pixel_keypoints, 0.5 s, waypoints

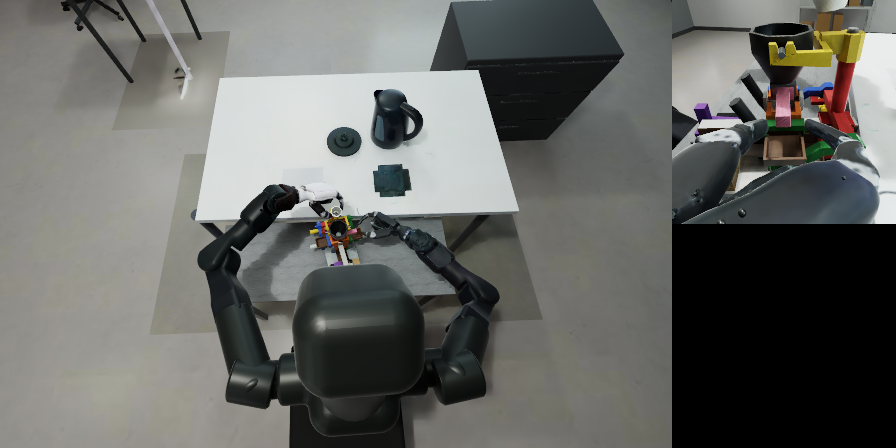R 91 16 1108, -93 32 15, -24 -88 40, 30, tips -1 99 167, -3 151 182, -10 98 117, -31 99 119, -48 100 120. L -1 -40 1029, 34 65 68, 80 -58 15, 35, tips -7 108 159, -6 168 168, 8 110 110, 33 113 109, 41 114 111. Camera 1092, -2 -40 -92

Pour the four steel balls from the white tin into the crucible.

R557491500527518499523495503t500501500i500499500 L488459477502482497497487505t500500500i500500500
